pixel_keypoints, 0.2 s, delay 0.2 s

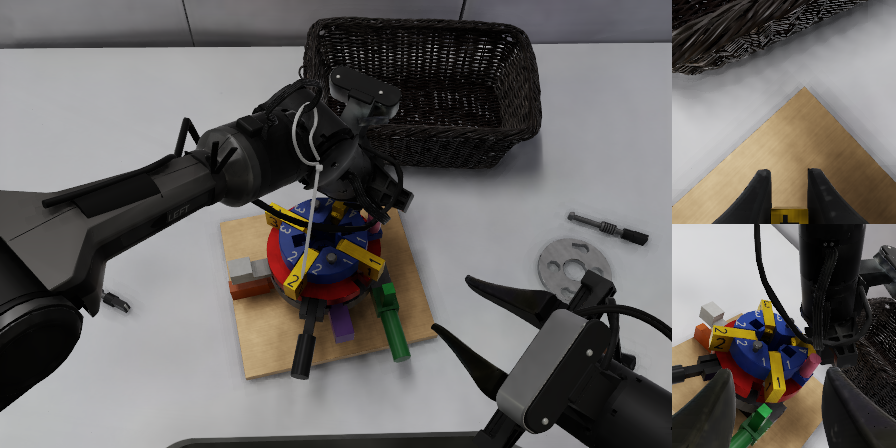R 97 67 484, -66 -42 62, 57 -82 4, 39. L 26 -45 709, 23 10 97, 87 43 -25, 13. Camera 698, 1 -50 -87

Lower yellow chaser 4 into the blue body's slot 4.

R773773501604683500651579501 L487435485529444488513434483
